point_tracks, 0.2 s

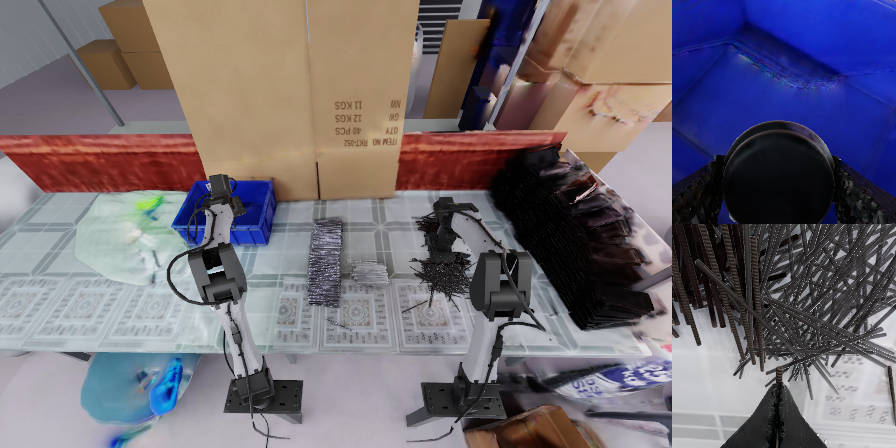R 341 122 930, 1 62 78, 1 78 -62, 3. L -402 -47 1002, -32 3 95, 86 -41 31, 64. Camera 877, -2 -65 -76
0: (444.4, 239.3, 0.836)
1: (433.0, 256.3, 0.937)
2: (434.6, 262.0, 0.923)
10: (227.0, 208.7, 0.889)
11: (239.8, 207.1, 1.015)
12: (217.9, 215.9, 0.989)

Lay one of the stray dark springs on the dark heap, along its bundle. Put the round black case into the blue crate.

0: (454.0, 236.1, 0.836)
1: (441.9, 254.9, 0.934)
2: (443.5, 259.7, 0.921)
10: (226.3, 199.7, 0.903)
11: (234.7, 195.9, 1.021)
12: (223.3, 199.3, 1.011)
